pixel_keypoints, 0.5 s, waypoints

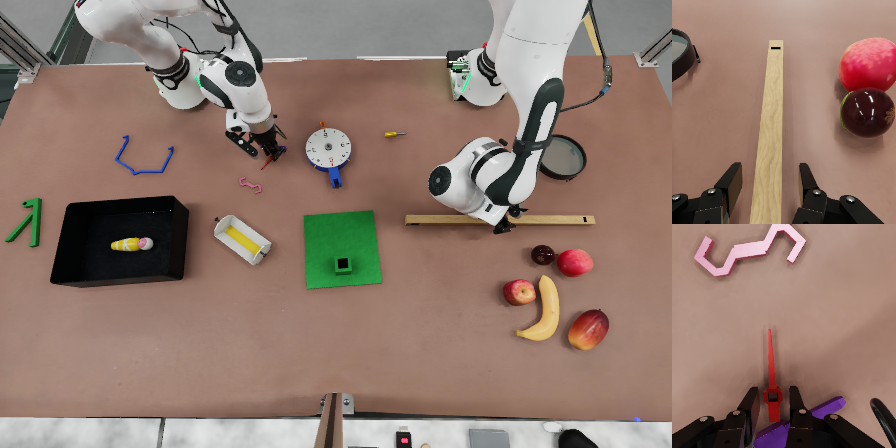R -215 -233 1063, 0 33 94, -78 -59 21, 29. L 514 -19 942, 78 22 59, -2 94 -33, 51. Camera 939, -2 -33 -94

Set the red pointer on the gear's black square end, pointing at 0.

R429367501443405500430391502 L652475500674505502670476498
